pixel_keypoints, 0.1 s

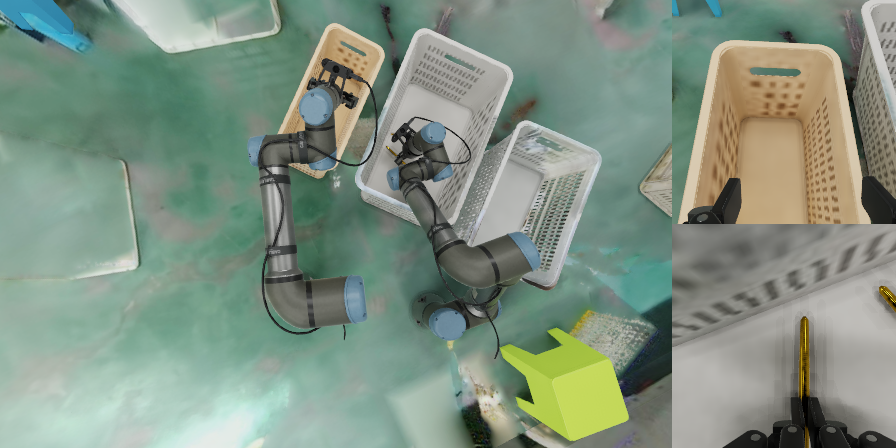R 266 -282 1425, -20 5 98, 67 -72 18, 8. L 4 -415 1045, 19 -49 85, 91 40 3, 87. Camera 1434, 6 -2 -100

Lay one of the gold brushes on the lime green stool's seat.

R575389497562402498564398497 L493310500518312500484288500
